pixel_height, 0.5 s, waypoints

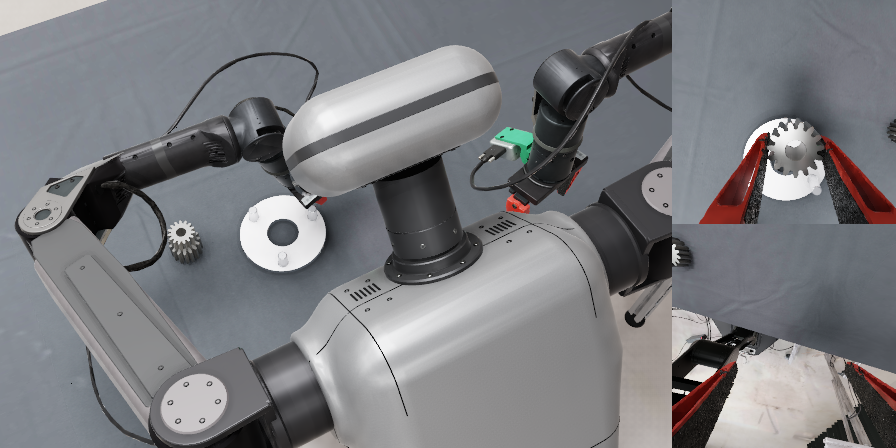R 287 1011 582, 3 99 -13, 74 7 67, 98. L -38 1092 662, 28 94 20, 59 -1 -80, 42. Camera 1188, 0 88 48, 100 0 0

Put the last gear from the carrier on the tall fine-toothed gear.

L309187103500501500458
